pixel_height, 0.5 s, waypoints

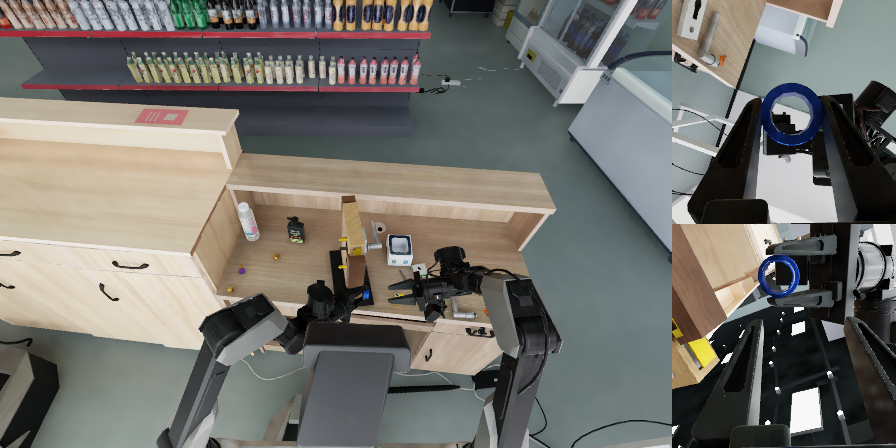R 148 739 389, -94 33 2, -14 -34 -93, 45. L 72 766 404, 76 29 59, 9 -94 34, 32. Camera 1013, 0 76 65, 100 0 0

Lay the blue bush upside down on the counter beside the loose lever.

R393294274500500500501 L372295258500501490468
